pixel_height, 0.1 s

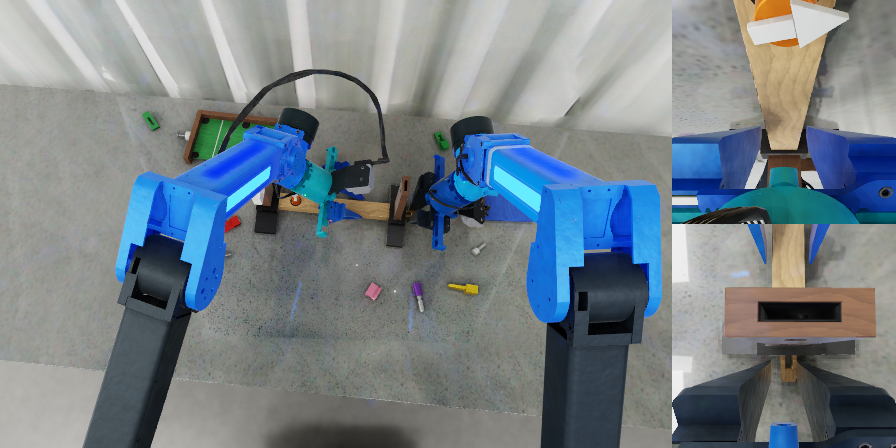R 140 728 319, -42 91 4, 11 0 99, 22. L 37 723 334, 71 70 -8, 11 0 99, 38. Camera 750, 0 92 38, 100 0 0

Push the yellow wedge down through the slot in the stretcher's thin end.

R425215048501501501499 L344199051502498502499
